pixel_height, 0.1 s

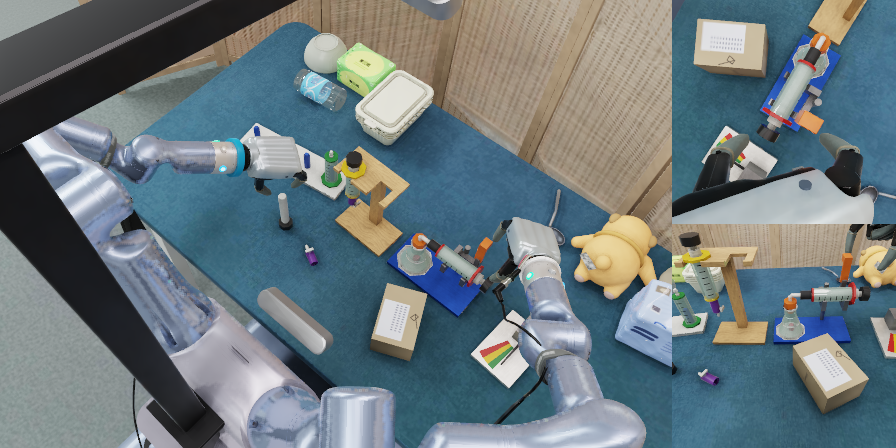R 293 1014 528, -33 94 7, 21 0 98, 73, tips 4 56 133, 5 146 141, -7 87 84, -25 86 81, -44 91 80. L -110 1052 706, 0 100 1, 95 0 31, 42, tips -1 62 137, 1 126 145, 11 83 87, 29 84 82, 48 90 80. Camera 1196, 0 86 51, 100 0 0

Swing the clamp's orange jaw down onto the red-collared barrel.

R490263182500499500508t500500500i500500500r500500500l500500500 L281188144500500500508t500501500i500499500r500500500l500500500
